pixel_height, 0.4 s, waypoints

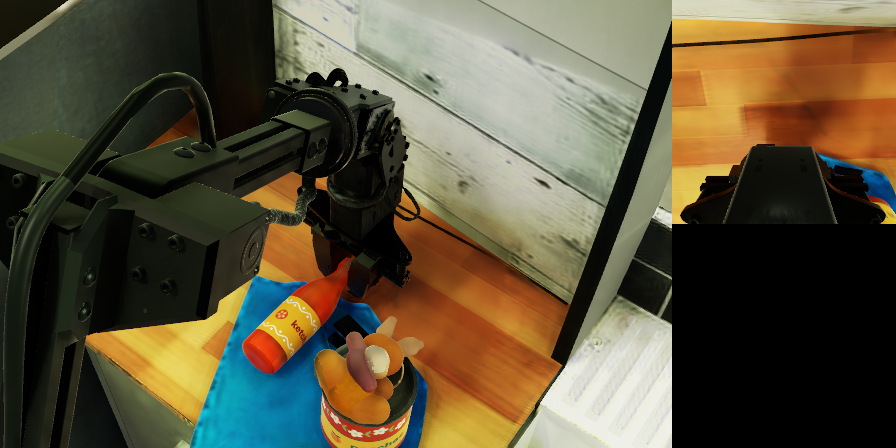R 11 600 411, -2 100 -3, 77 -1 -64, 15. Camera 624, 0 80 60, 100 0 0

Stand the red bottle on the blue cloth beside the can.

R351251049502500499485
